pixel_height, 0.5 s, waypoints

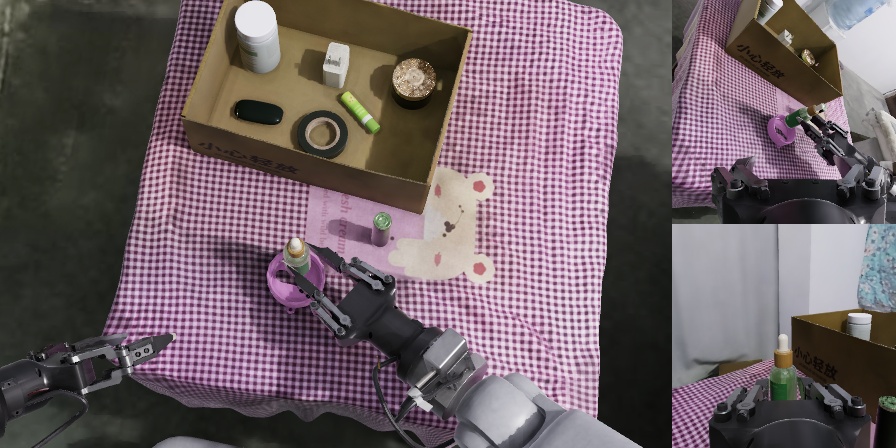R -42 1096 308, -73 20 65, 67 0 75, 30. L -195 1008 198, 68 58 45, 69 -71 -14, 87. Camera 1172, 0 95 30, 100 0 0

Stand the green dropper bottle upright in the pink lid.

R299258064500500500489 L145338163500500500501
